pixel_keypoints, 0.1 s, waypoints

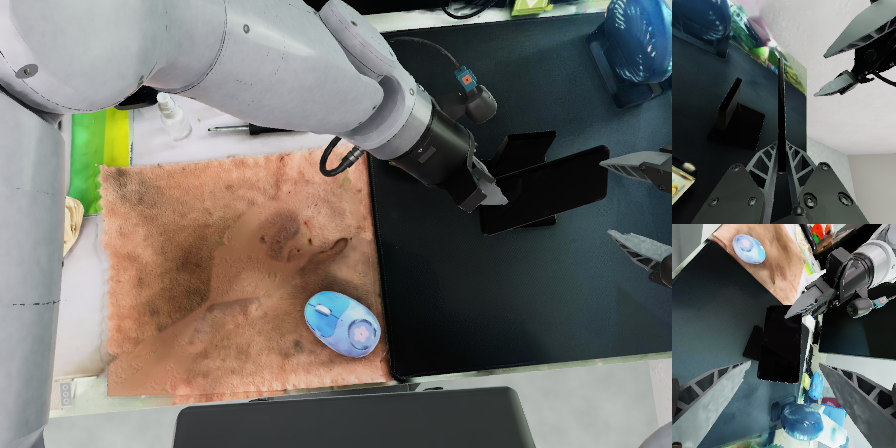R 276 -22 714, -58 -30 76, -29 -80 -53, 81. L 168 -25 767, 70 42 58, 23 63 -74, 8. Camera 859, 0 -24 -97

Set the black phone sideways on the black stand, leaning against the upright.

R879526501781529502773400499 L589375519652460537647439525
